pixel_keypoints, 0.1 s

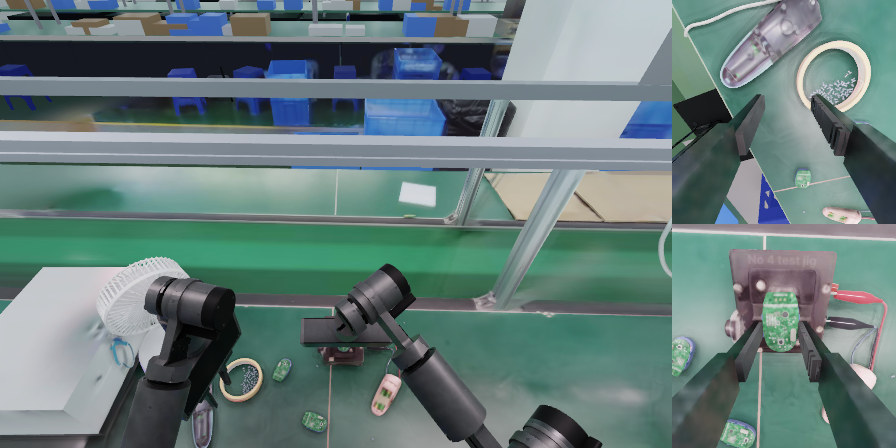R 17 260 712, -1 43 90, 100 0 1, 29. L -226 327 625, 0 76 65, 33 -62 71, 38. Base. Camera 742, 0 -76 -65

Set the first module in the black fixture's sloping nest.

R510662505500673504517673504 L368706500392730497377770503
